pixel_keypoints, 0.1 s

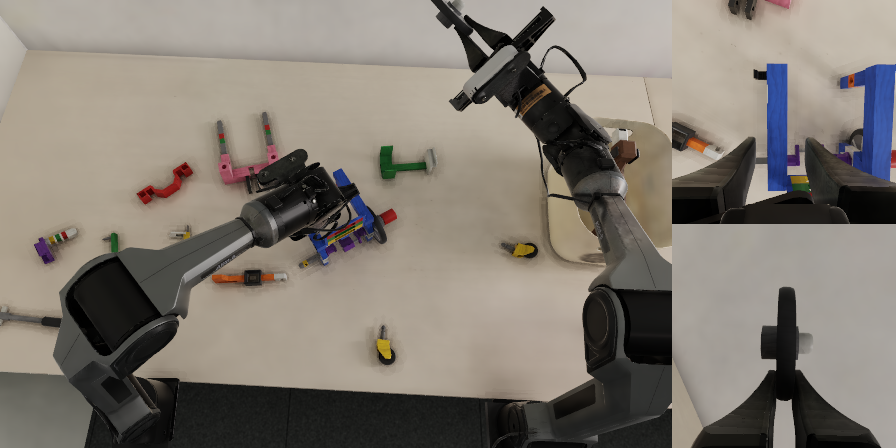R 183 -272 674, -55 -79 28, 63 -61 -48, 10. L -46 -9 813, -9 13 99, 87 -46 14, 36. Camera 878, 0 -37 -93

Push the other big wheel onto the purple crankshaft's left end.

R686300500624218497635201504 L476474503487482503457504502
